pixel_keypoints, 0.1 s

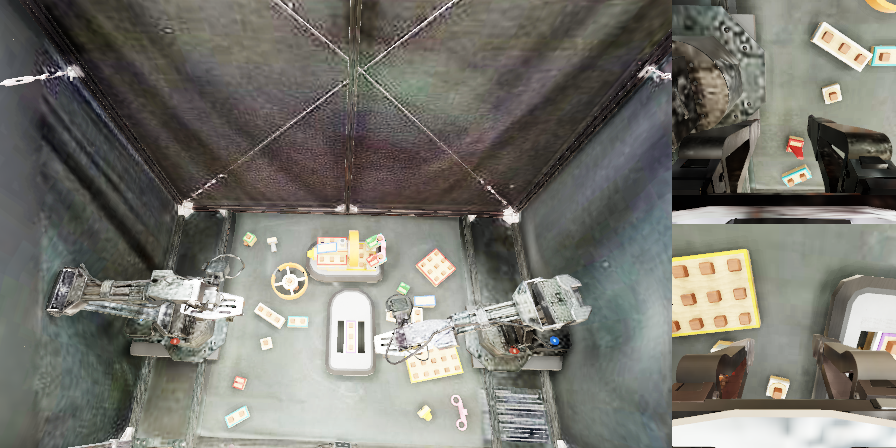R 177 358 1076, -1 45 89, -100 6 -4, 52. L -306 251 1024, 0 45 90, 100 3 -2, 41. Camera 1228, 0 -44 -90

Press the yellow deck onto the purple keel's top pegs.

R582685503588692503560697503 L374621500400639500376638500
